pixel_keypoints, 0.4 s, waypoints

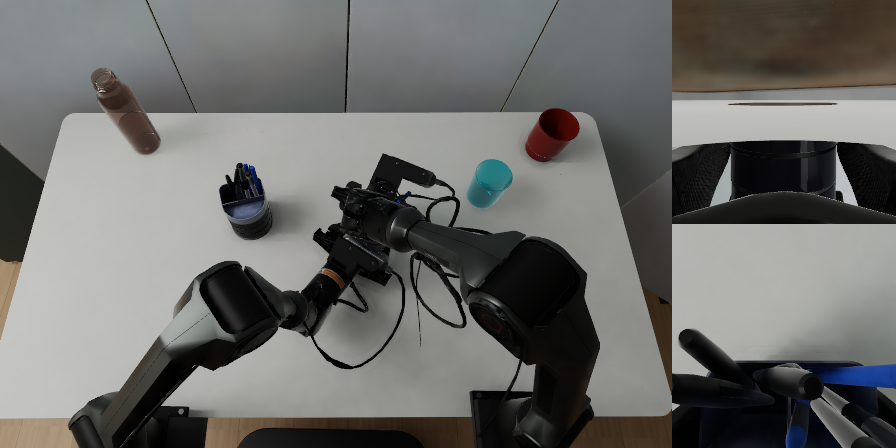R 86 -32 857, 21 -7 97, 90 40 -17, 81. L 67 18 899, 54 -60 59, -82 -52 22, 79. Camera 863, 0 -40 -92

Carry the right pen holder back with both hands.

R538470480523452482570481483 L501568481515488482556526483
